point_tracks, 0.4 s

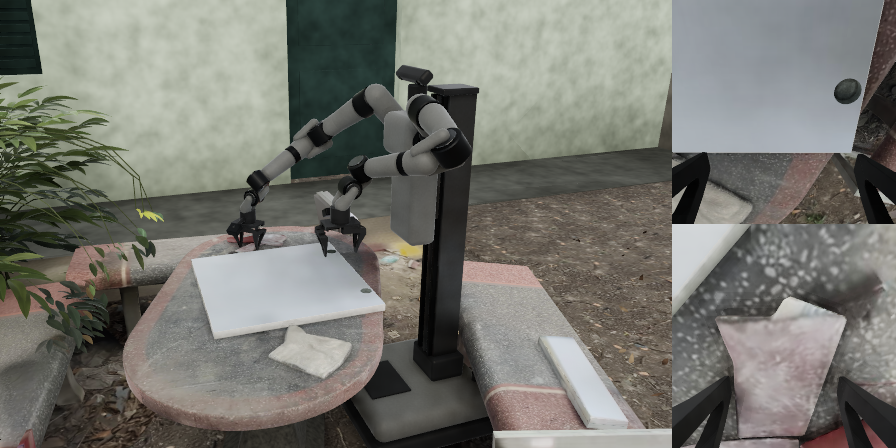R -313 77 2191, -1 94 34, -91 -14 38, 68. L 13 77 1761, 0 94 35, 95 -12 30, 90. Camera 839, 0 -94 -34
0: (247.7, 213.7, 2.151)
1: (259.5, 247.3, 2.174)
2: (238.6, 243.4, 2.207)
10: (340.3, 211.6, 1.719)
11: (358.0, 248.2, 1.778)
12: (322.3, 253.2, 1.744)

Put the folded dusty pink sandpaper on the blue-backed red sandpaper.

0: (247.8, 214.2, 2.150)
1: (258.5, 247.5, 2.175)
2: (239.7, 244.1, 2.205)
10: (340.4, 211.7, 1.721)
11: (358.1, 248.3, 1.780)
12: (322.5, 253.2, 1.747)
